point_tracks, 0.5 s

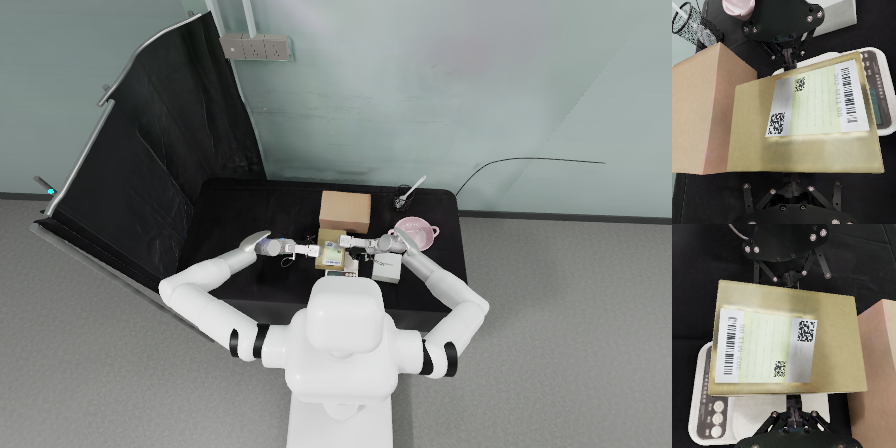R 49 106 1417, -60 13 79, 8 -97 23, 0. L -87 92 1419, 63 5 78, -7 100 -1, 0. Camera 1377, 1 -49 -87
0: (367.8, 247.6, 1.322)
1: (347.9, 252.4, 1.415)
2: (348.3, 247.5, 1.419)
10: (293.3, 246.6, 1.326)
11: (314.4, 249.0, 1.419)
12: (314.8, 244.1, 1.419)

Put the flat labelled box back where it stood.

0: (349.0, 249.7, 1.320)
1: (330.1, 254.7, 1.412)
2: (330.4, 249.9, 1.416)
10: (275.9, 251.0, 1.323)
11: (298.2, 252.9, 1.416)
12: (298.4, 248.0, 1.416)
